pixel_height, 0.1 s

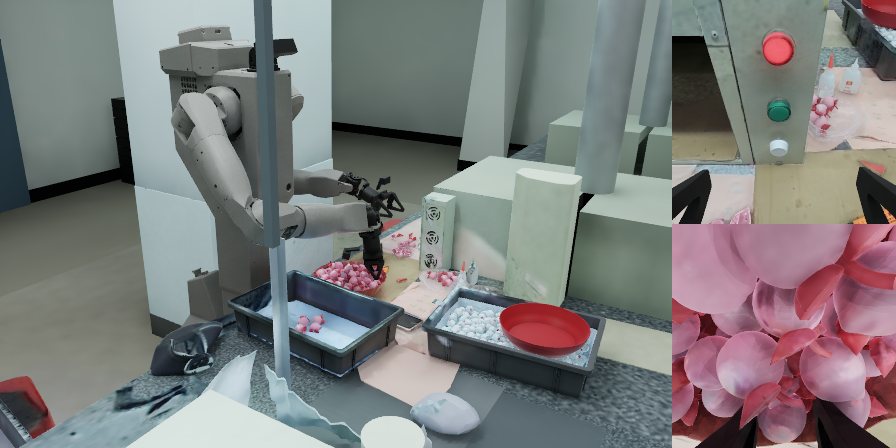R 136 849 1829, 14 99 2, 6 -3 100, 34. L 222 712 2084, 77 36 -54, -57 -1 -82, 89. Camera 909, 0 34 94, 100 0 0

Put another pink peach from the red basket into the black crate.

R376274060499500499488 L396212197
